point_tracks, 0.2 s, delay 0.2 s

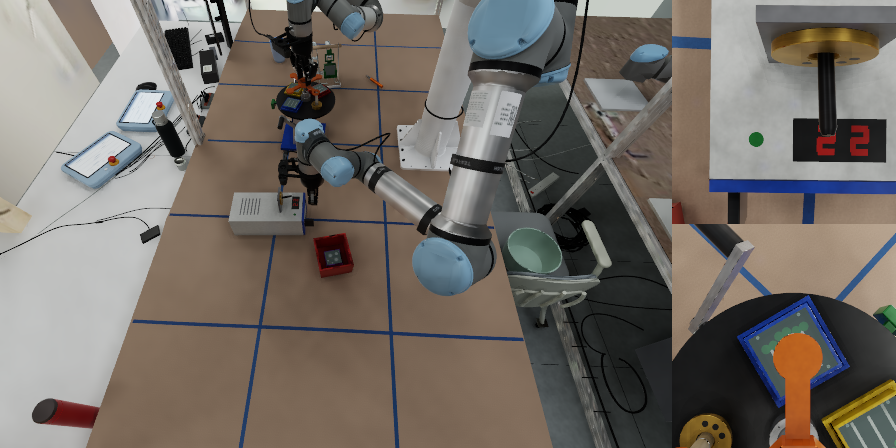R -118 -536 1272, -1 55 83, -66 -63 41, 44. L -75 -73 1155, -1 55 83, -1 -83 55, 0. Camera 1048, 1 -55 -83
0: (302.0, 48.2, 1.172)
1: (309.6, 83.9, 1.258)
2: (298.9, 75.9, 1.285)
10: (312.2, 178.7, 1.055)
11: (313.8, 199.9, 1.161)
12: (313.7, 204.7, 1.150)

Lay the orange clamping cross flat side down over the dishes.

0: (302.4, 51.1, 1.180)
1: (306.7, 83.8, 1.276)
2: (302.7, 80.8, 1.285)
10: (312.2, 178.6, 1.055)
11: (313.8, 199.9, 1.161)
12: (313.7, 204.6, 1.150)
